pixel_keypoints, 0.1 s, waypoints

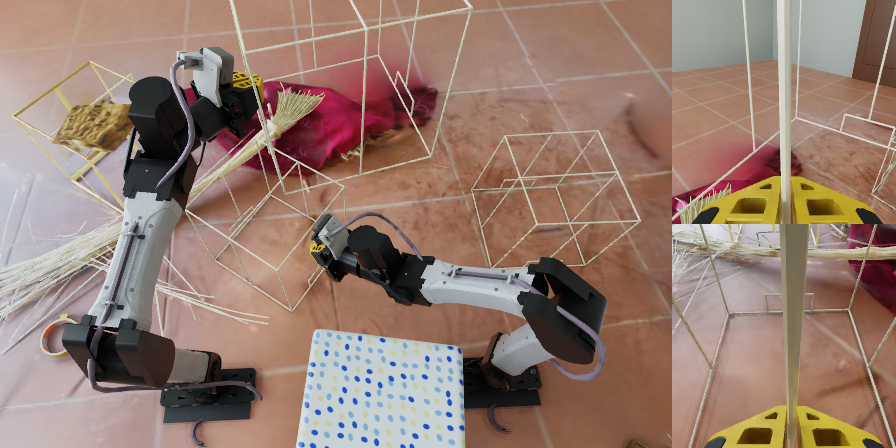R -42 48 875, -75 -23 63, 56 -73 40, 3. L -136 -238 684, 66 -66 36, 75 55 -36, 3. Camera 948, 0 -49 -87

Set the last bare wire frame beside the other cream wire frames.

R542548433494516438500508435 L365349500423293502416286499
